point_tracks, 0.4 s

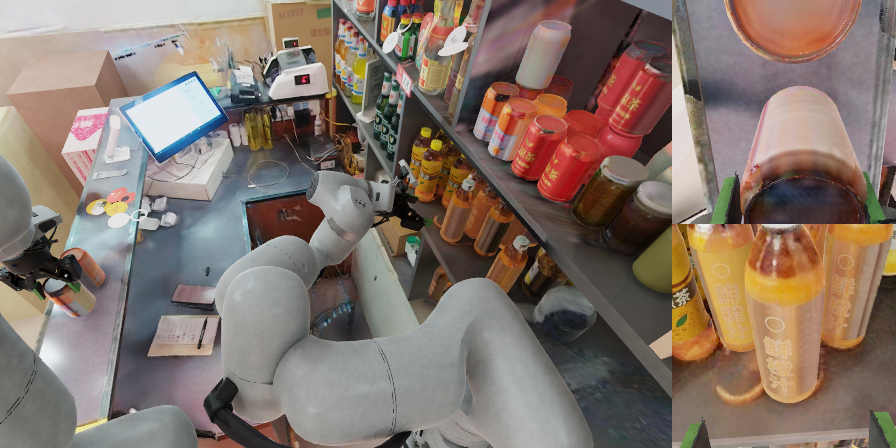R 240 -35 994, 86 15 49, 25 71 -66, 88. L -638 153 841, -1 68 74, 97 -18 18, 65. Camera 1144, 0 -67 -74
0: (389.3, 203.6, 0.935)
1: (416.1, 198.3, 1.029)
2: (432.4, 225.2, 0.958)
10: (28.6, 258.6, 0.753)
11: (80.4, 286.3, 0.849)
12: (39.9, 294.1, 0.834)

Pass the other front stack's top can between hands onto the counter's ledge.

0: (389.6, 202.9, 0.932)
1: (416.4, 197.3, 1.026)
2: (432.9, 224.4, 0.955)
10: (29.3, 256.0, 0.759)
11: (76.5, 284.4, 0.853)
12: (45.8, 290.3, 0.842)
